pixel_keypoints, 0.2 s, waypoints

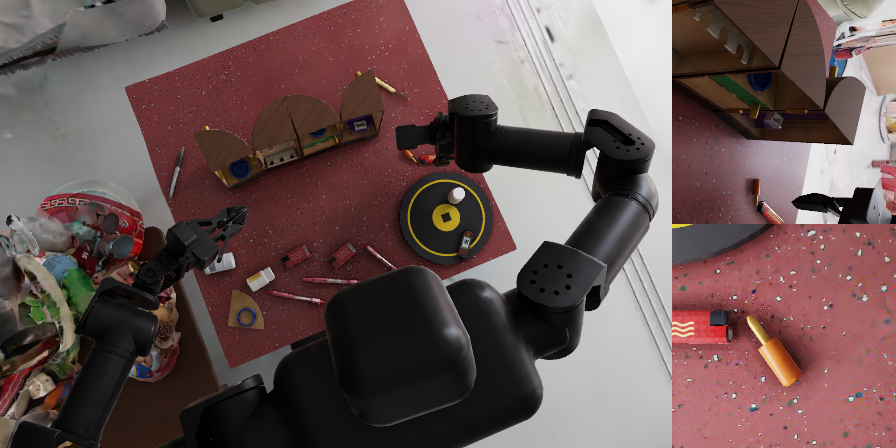R 251 -180 1321, 0 13 99, -12 -98 13, 40. L -196 -21 1106, 64 -55 55, 69 71 -9, 0. Camera 1349, 0 -13 -99

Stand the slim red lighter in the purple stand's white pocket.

R606379527599418524596379525 L362534500410490500403480500
